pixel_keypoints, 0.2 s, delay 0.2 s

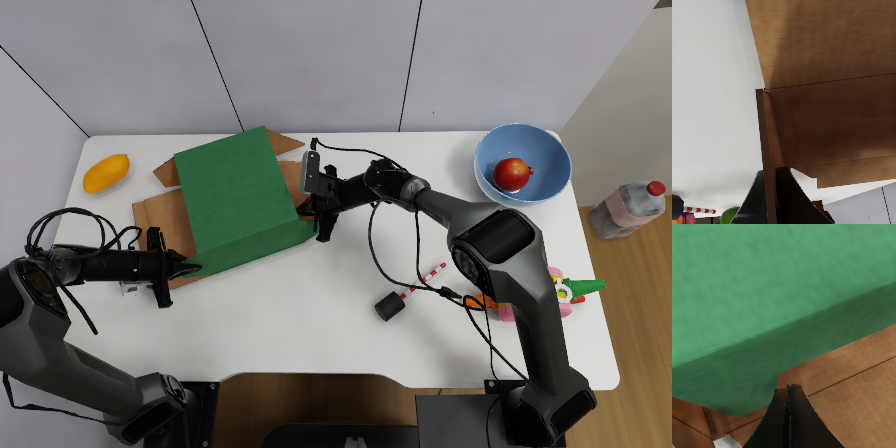R -70 -28 876, -71 21 67, 9 -92 39, 0. L -289 88 837, 69 9 72, -33 -84 42, 3. Camera 862, -4 -41 -91

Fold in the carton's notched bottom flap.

R508459496467489495467476496 L296564499356545509361585490
